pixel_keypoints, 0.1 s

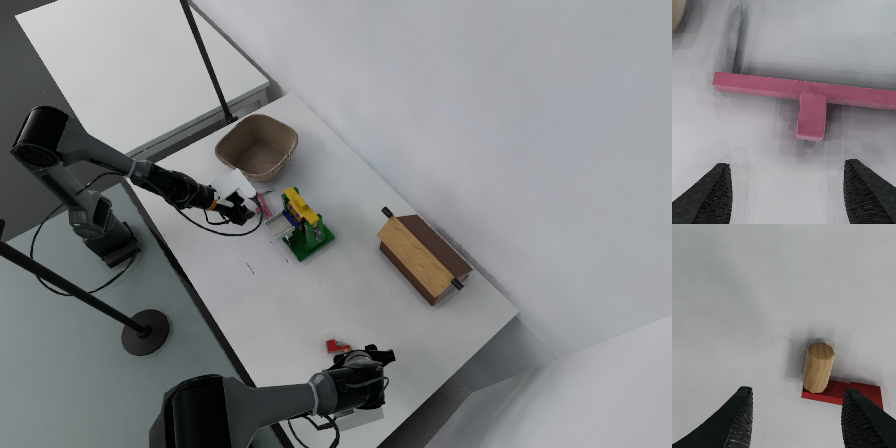R 43 288 805, 0 18 98, -96 27 -5, 45. L -251 -43 1030, 40 14 91, 61 69 -38, 54. Camera 902, -1 -50 -86

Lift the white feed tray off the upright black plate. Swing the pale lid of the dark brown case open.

R535697472553673471522692479 L374478468416513461400470475
